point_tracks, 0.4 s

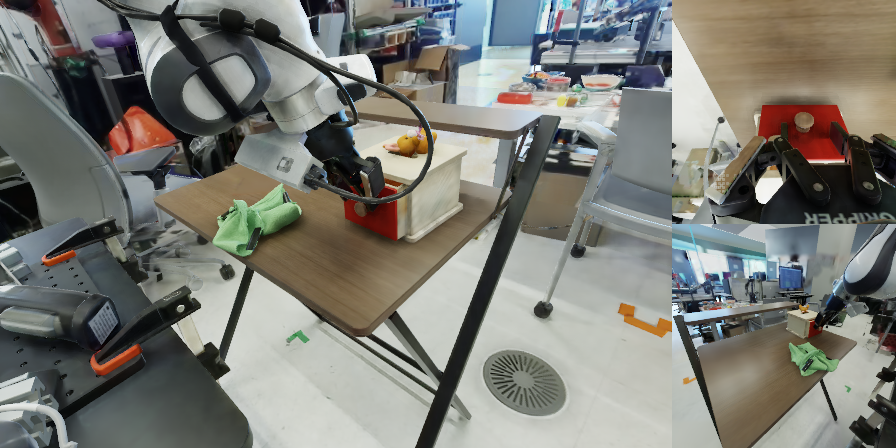R 36 -40 562, 40 59 70, -68 -31 66, 55. Camera 323, -9 -86 -50
0: (327.2, 140.6, 0.478)
1: (377.4, 205.1, 0.537)
2: (342.7, 192.5, 0.587)

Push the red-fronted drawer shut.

0: (345.9, 139.2, 0.500)
1: (391.2, 202.7, 0.558)
2: (357.5, 190.3, 0.608)
